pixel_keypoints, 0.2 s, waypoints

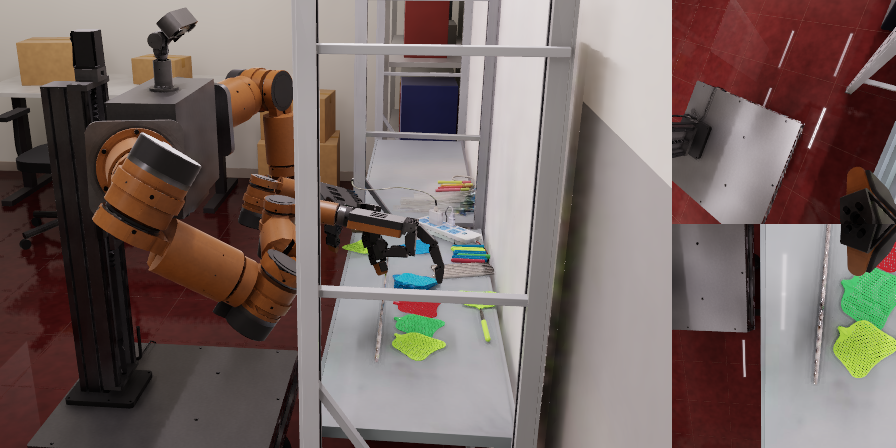R 140 111 1758, 0 94 35, -69 -25 68, 112, tips -94 -59 161, -150 -178 146, -125 -198 142, -37 -90 43, -19 -109 34. L 18 59 2244, -18 96 21, 49 -10 87, 105, tips -93 60 159, -145 170 138, -121 192 137, -37 90 42, -18 109 34. Camera 851, 0 -94 -34

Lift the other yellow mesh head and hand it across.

R562499500582584501541561499t501500500i499499500m500500500r500500500l500500501 L508472500510527498491534501t500500500i500500500m500500500r500500501l500500500
